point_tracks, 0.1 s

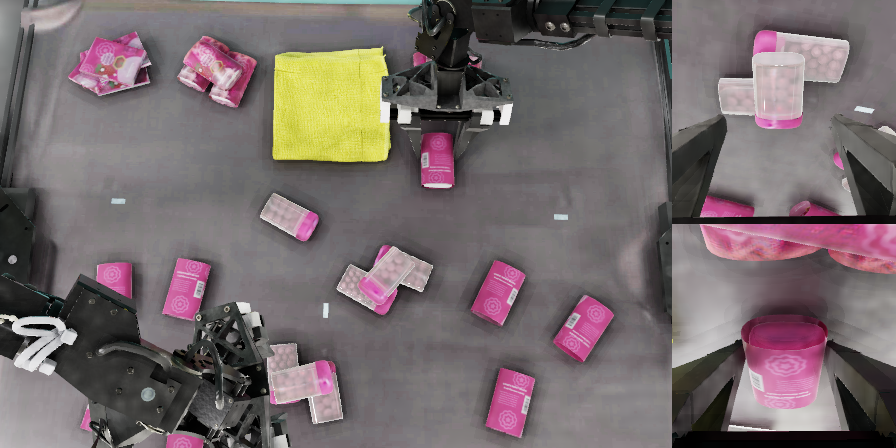R 129 -95 849, 0 64 77, 100 2 -2, 41. L -69 170 701, 25 21 95, -24 -94 26, 56. Camera 806, 0 -28 -96
0: (449.9, 72.2, 0.757)
1: (413.5, 148.4, 0.850)
2: (461.9, 149.3, 0.849)
10: (224.1, 389.5, 0.587)
11: (262.8, 350.3, 0.711)
12: (278.2, 423.2, 0.690)

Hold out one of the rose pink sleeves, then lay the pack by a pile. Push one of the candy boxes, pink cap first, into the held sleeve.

0: (450.3, 72.0, 0.757)
1: (418.2, 148.4, 0.850)
2: (457.5, 149.2, 0.849)
10: (224.9, 391.9, 0.590)
11: (261.8, 351.8, 0.714)
12: (276.9, 424.6, 0.695)
